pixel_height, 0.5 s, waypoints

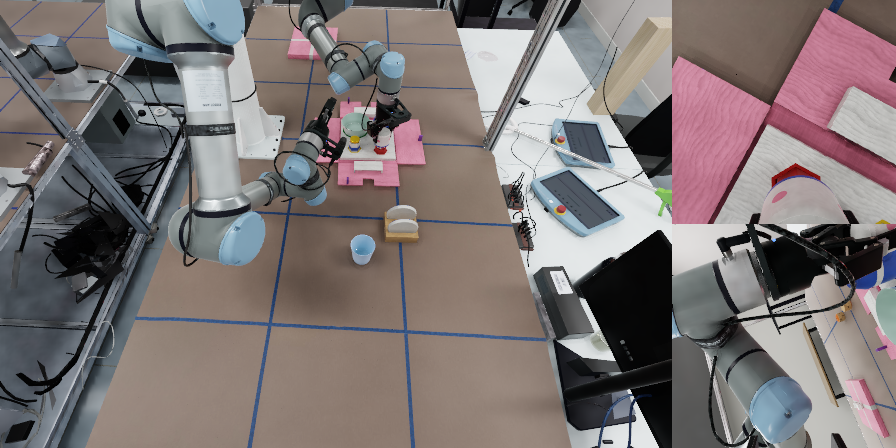R -17 721 963, 31 0 95, -32 94 10, 57. L 181 917 1034, 0 100 0, -88 0 -48, 63. Camera 1004, 0 83 56, 100 0 0

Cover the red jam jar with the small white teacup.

R330107283500500500501 L381142069500500500459
